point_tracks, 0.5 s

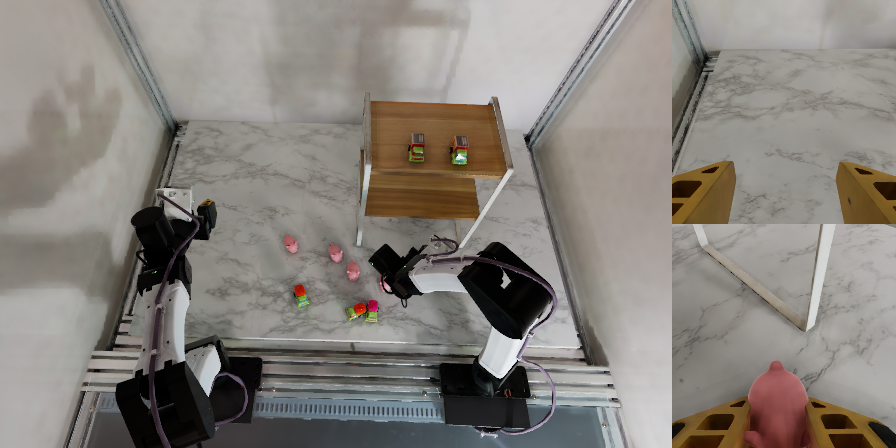R 264 85 1024, 61 -32 73, 71 62 -33, 21. L -321 -48 894, 4 -64 76, 100 5 -1, 49. Camera 978, 2 -48 -88
0: (415.6, 275.2, 0.937)
1: (430.5, 251.3, 1.031)
2: (443.0, 261.4, 1.018)
10: (177.2, 238.2, 0.802)
11: (210.9, 203.7, 0.893)
12: (180.7, 202.1, 0.894)

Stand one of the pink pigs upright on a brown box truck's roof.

0: (430.3, 267.2, 0.795)
1: (438.2, 237.9, 0.894)
2: (453.9, 246.0, 0.883)
10: (177.1, 238.1, 0.802)
11: (211.1, 203.7, 0.893)
12: (180.6, 202.1, 0.894)
